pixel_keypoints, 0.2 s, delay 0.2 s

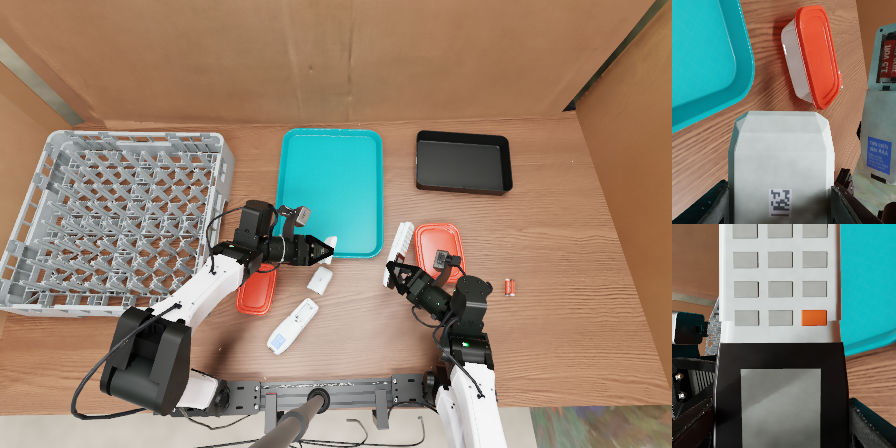R 134 102 808, -64 -51 57, 46 34 82, 53. L -27 63 846, 87 8 48, 49 -7 -87, 44. Camera 945, -1 -37 -93

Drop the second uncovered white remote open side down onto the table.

R623634479581573520589577474 L460537474505545521500542473
